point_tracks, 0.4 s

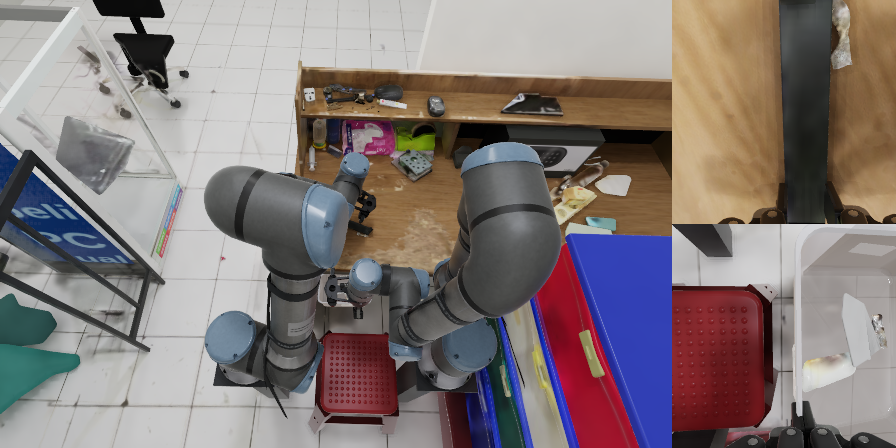R 64 251 1120, -2 43 90, 3 -90 43, 3. L 1 -23 1204, -17 43 89, -41 79 -46, 27. Camera 1034, 2 -52 -86
0: (359.3, 293.6, 1.012)
1: (356.2, 306.8, 1.115)
2: (356.2, 299.6, 1.125)
10: (342.9, 200.1, 1.098)
11: (333.6, 222.8, 1.194)
12: (339.2, 212.0, 1.215)

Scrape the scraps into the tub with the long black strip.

0: (359.3, 293.6, 1.012)
1: (356.2, 306.4, 1.116)
2: (356.2, 300.1, 1.125)
10: (338.8, 208.8, 1.080)
11: (331.0, 227.4, 1.182)
12: (333.7, 222.8, 1.191)
